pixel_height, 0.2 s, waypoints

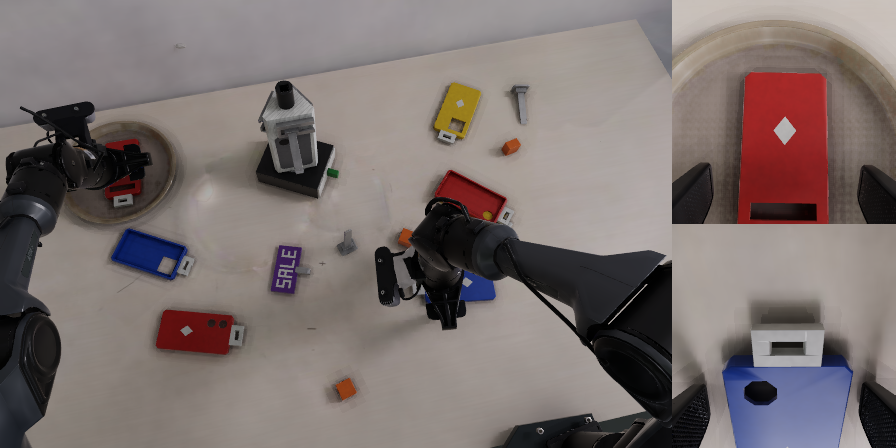R 161 750 206, 18 98 1, -7 0 100, 79. L -375 712 397, -9 87 49, 98 0 19, 80. Camera 764, 0 92 38, 100 0 0

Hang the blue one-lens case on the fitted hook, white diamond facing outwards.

R439284014500500501459 L112167052500500500501
